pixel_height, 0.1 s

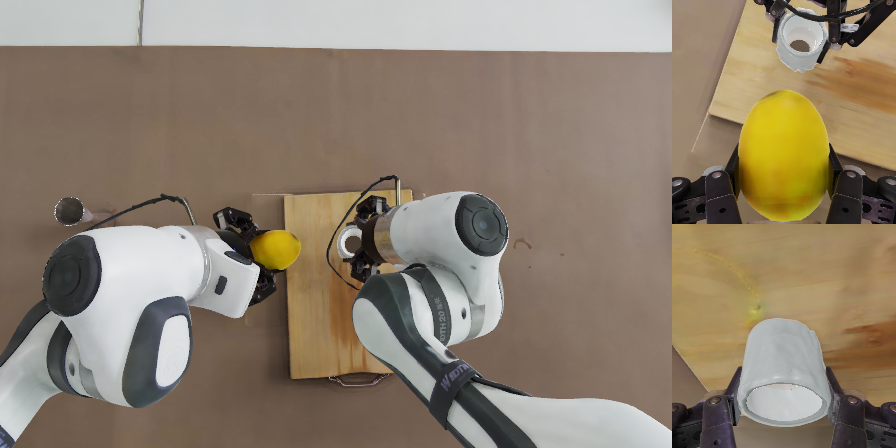R 39 807 83, -37 93 4, -10 0 -100, 59. L -93 719 57, 38 91 13, 34 -1 -94, 60. Camera 856, 2 99 14, 100 -2 0

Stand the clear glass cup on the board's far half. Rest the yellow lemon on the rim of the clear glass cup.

R352244051500500500529 L269253137500500500460
